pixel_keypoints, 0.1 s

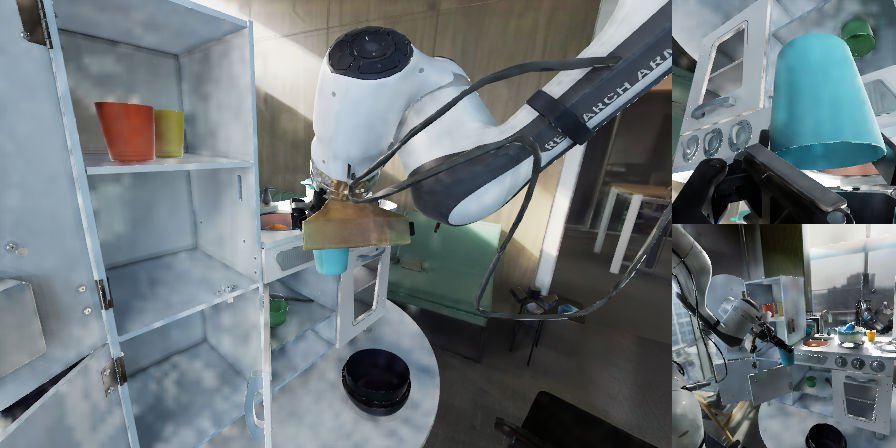R -12 17 541, -12 48 87, -99 3 -16, 74. Camera 643, 4 -96 -27

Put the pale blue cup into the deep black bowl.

R504490548509536532481536546
